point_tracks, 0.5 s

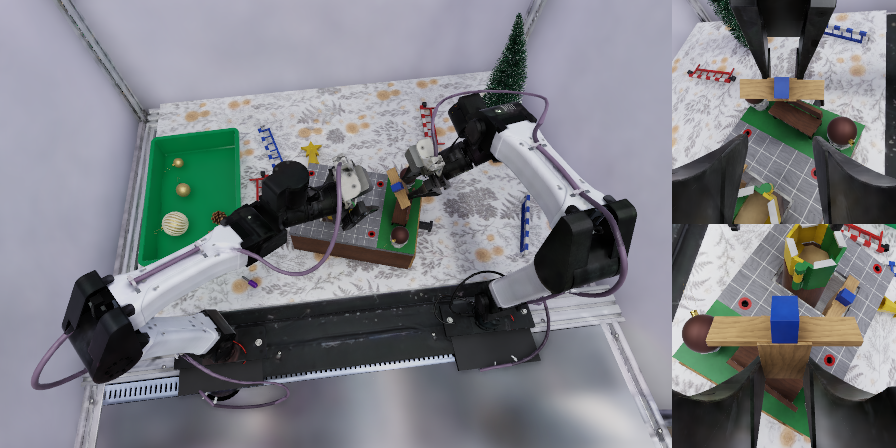R 146 -73 791, -83 40 40, -35 -92 20, 30. L 65 -58 729, 91 -27 33, 34 92 -21, 54. Camera 881, -2 -46 -89
0: (458.7, 163.3, 0.743)
1: (409.2, 200.3, 0.786)
2: (400.1, 179.2, 0.796)
10: (312.4, 209.9, 0.689)
11: (376.2, 211.4, 0.721)
12: (362.5, 177.5, 0.736)

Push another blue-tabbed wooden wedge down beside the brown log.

0: (457.5, 163.0, 0.745)
1: (405.5, 193.8, 0.789)
2: (401.8, 185.4, 0.794)
10: (312.4, 209.9, 0.689)
11: (376.1, 211.4, 0.721)
12: (362.5, 177.6, 0.737)
